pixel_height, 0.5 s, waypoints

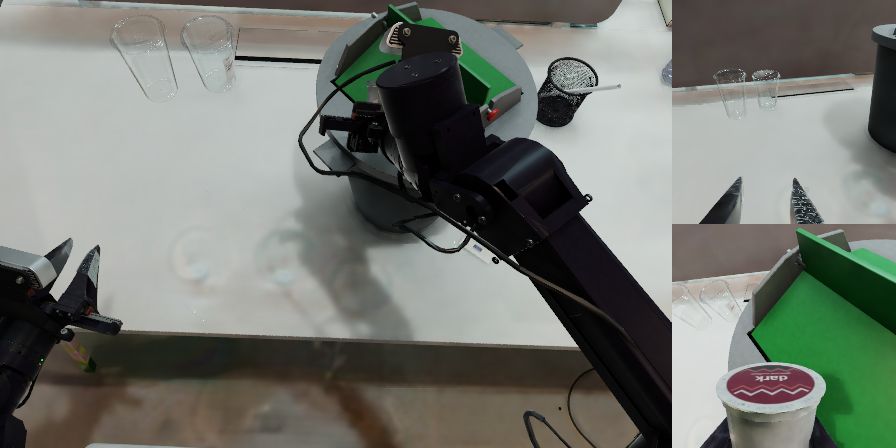R 64 459 366, -19 57 80, 97 23 6, 33. L -284 551 229, 23 17 96, 97 1 -24, 32. Camera 793, 2 90 44, 100 -2 0

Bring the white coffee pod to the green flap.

R375069328514517501483 L080252243500500500501
